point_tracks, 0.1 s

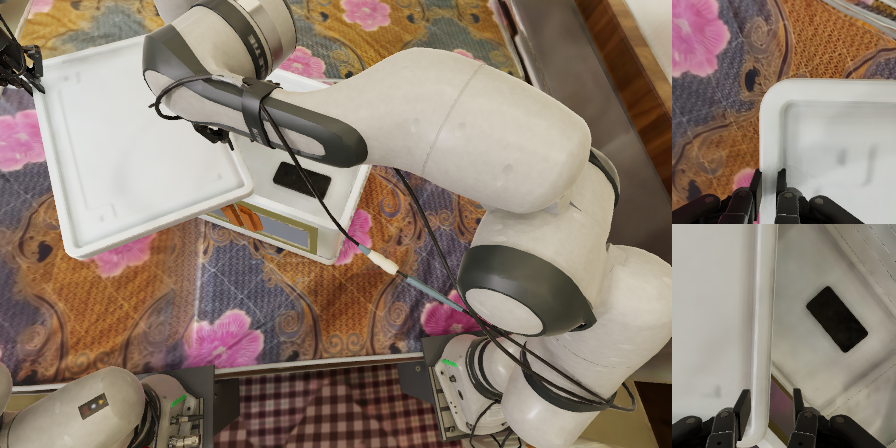R -191 -168 653, -6 37 93, 87 -43 24, 40. L -668 -300 727, -7 37 93, 90 -38 22, 16. Camera 925, 7 -37 -93
0: (225.3, 95.4, 0.542)
1: (226.0, 145.5, 0.646)
2: (254.1, 134.3, 0.660)
10: (-15.3, 40.6, 0.616)
11: (43.5, 86.4, 0.731)
12: (25.7, 91.0, 0.723)

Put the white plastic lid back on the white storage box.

0: (224.1, 103.9, 0.554)
1: (224.7, 151.1, 0.659)
2: (253.0, 141.1, 0.672)
10: (-15.4, 40.5, 0.616)
11: (39.6, 87.3, 0.730)
12: (29.6, 89.9, 0.725)
